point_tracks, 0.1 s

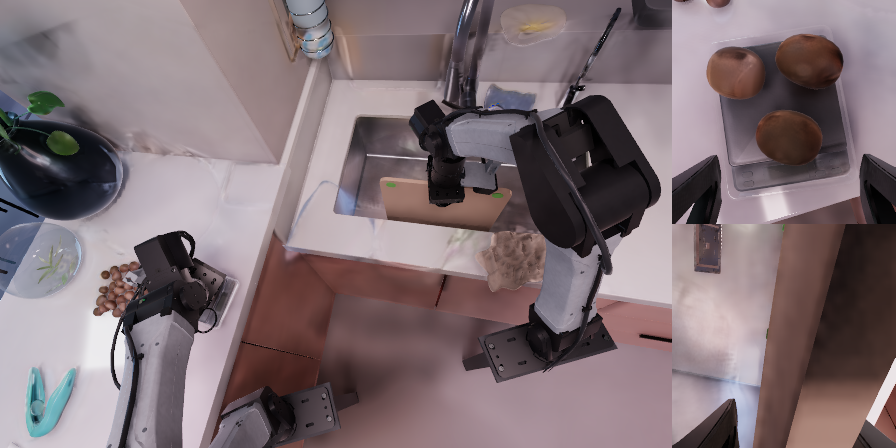R 237 -68 794, 20 32 93, -2 95 -32, 46. L -275 135 693, -31 14 94, 46 -84 27, 69. Camera 1080, -19 -40 -90
0: (447.3, 168.3, 0.683)
1: (441.2, 180.0, 0.805)
2: (443.3, 207.3, 0.784)
10: (189.9, 296.4, 0.580)
11: (207.6, 272.9, 0.705)
12: (181.5, 313.9, 0.681)

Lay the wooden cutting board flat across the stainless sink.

0: (447.1, 167.9, 0.686)
1: (440.6, 179.3, 0.808)
2: (442.4, 205.9, 0.788)
10: (190.0, 296.5, 0.580)
11: (207.4, 273.2, 0.705)
12: (181.6, 313.6, 0.681)
